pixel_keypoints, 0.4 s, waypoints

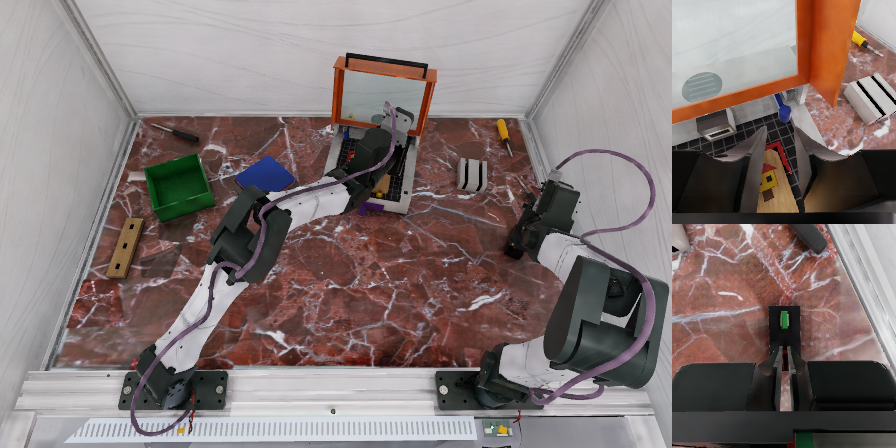R 427 32 921, 31 -14 94, 89 39 -24, 6. L 148 -182 970, 51 -60 62, 85 46 -26, 27. Camera 857, 1 -51 -86

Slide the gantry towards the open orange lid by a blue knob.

R692537500682519499690523501 L540430486571399490551385492
